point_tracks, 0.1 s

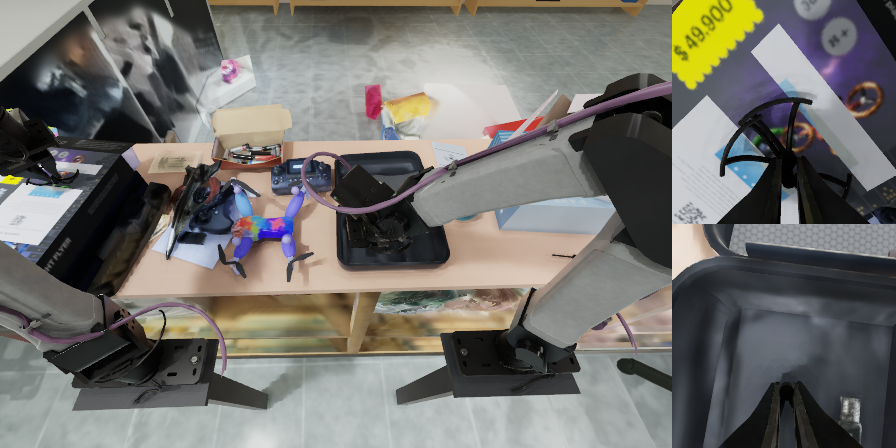R 67 15 634, -8 10 99, 98 -14 10, 8. L -532 -93 538, -16 44 89, 73 -55 40, 9. Camera 558, 1 -56 -83
0: (379.2, 226.2, 0.515)
1: (360.3, 231.9, 0.633)
2: (372.9, 230.0, 0.636)
10: (-7.1, 127.2, 0.432)
11: (59.3, 170.6, 0.544)
12: (41.7, 178.2, 0.533)

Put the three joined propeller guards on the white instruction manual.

0: (378.4, 228.5, 0.517)
1: (360.0, 234.2, 0.634)
2: (371.4, 232.3, 0.637)
10: (-7.0, 127.4, 0.432)
11: (58.2, 171.1, 0.544)
12: (42.9, 177.7, 0.533)
